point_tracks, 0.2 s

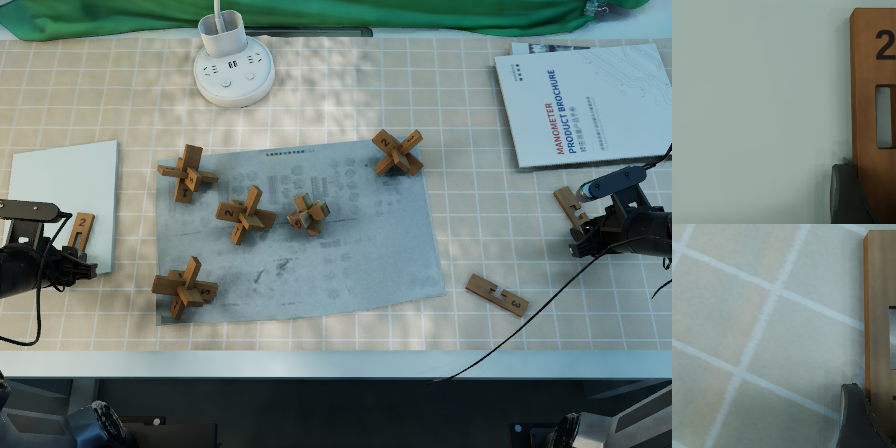R 384 8 908, -18 -3 98, 91 -38 16, 30. L -395 51 880, 6 -6 100, 99 11 -5, 29. Camera 855, 0 -38 -92
0: (641.9, 232.2, 0.790)
1: (573.9, 235.3, 0.904)
2: (601.7, 222.9, 0.912)
10: (21.1, 269.4, 0.760)
11: (84.8, 260.6, 0.879)
12: (52.6, 256.8, 0.881)

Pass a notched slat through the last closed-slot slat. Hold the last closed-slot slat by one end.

0: (642.0, 232.8, 0.791)
1: (582.8, 231.9, 0.907)
2: (593.9, 227.0, 0.910)
10: (21.2, 269.4, 0.761)
11: (75.3, 259.5, 0.880)
12: (62.2, 258.0, 0.881)
